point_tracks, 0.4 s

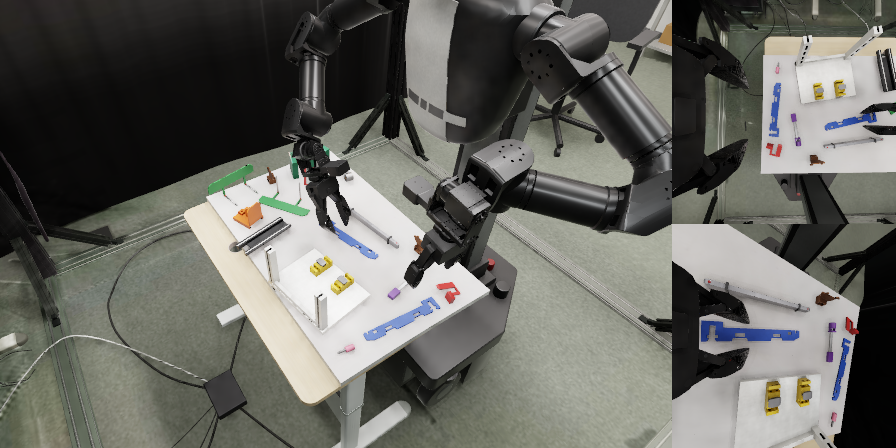R 11 11 1321, 36 86 36, -68 51 -53, 48. L 206 122 965, -8 63 77, 83 -39 40, 92. Camera 964, 0 -72 -70
0: (324.9, 192.4, 1.278)
1: (347.0, 221.9, 1.339)
2: (331.8, 233.3, 1.303)
10: (443.6, 247.1, 0.872)
11: (447.6, 268.2, 0.987)
12: (409.6, 290.4, 0.943)

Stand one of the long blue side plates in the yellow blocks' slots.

0: (328.6, 199.8, 1.289)
1: (346.0, 232.1, 1.339)
2: (340.3, 236.5, 1.326)
10: (443.6, 247.2, 0.872)
11: (447.6, 268.2, 0.987)
12: (409.6, 290.4, 0.943)
